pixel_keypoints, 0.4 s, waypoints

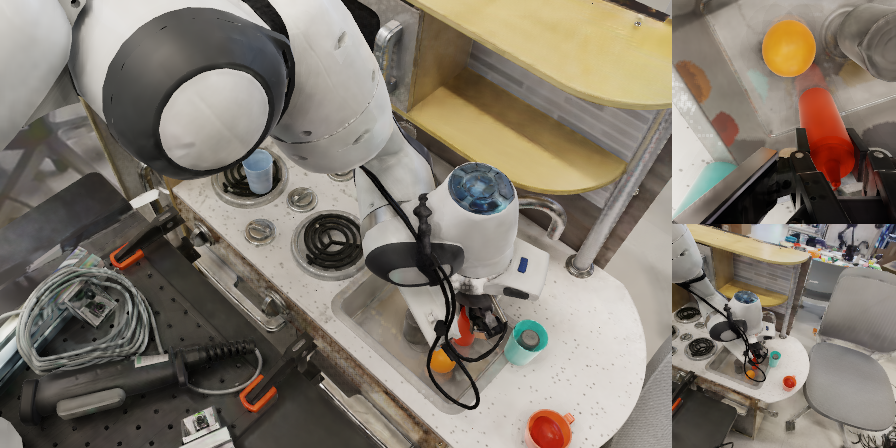R 201 141 944, 13 53 84, -39 -75 53, 31. Camera 856, 0 -58 -82

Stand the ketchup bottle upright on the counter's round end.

R637579485636643495629627478
